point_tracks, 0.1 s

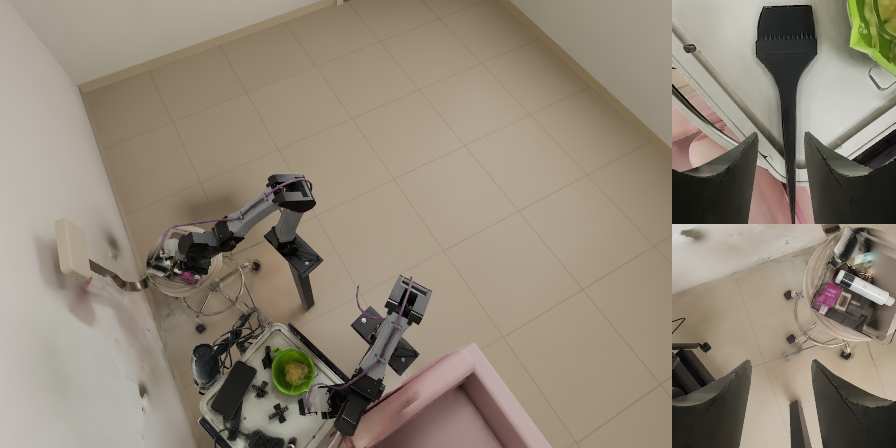R -481 143 1291, -76 39 53, -16 -89 42, 45. L -13 539 1163, -60 45 66, -16 -88 45, 34. Camera 1342, 0 -42 -91
0: (213.4, 254.4, 1.228)
1: (192.3, 276.0, 1.277)
2: (192.3, 257.7, 1.305)
10: (357.2, 396.7, 1.084)
11: (330.4, 393.0, 1.175)
12: (333.2, 412.5, 1.151)

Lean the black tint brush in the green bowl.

0: (213.4, 254.5, 1.228)
1: (192.3, 276.0, 1.277)
2: (192.3, 257.9, 1.305)
10: (353.5, 396.6, 1.108)
11: (328.4, 392.3, 1.202)
12: (331.6, 411.1, 1.180)
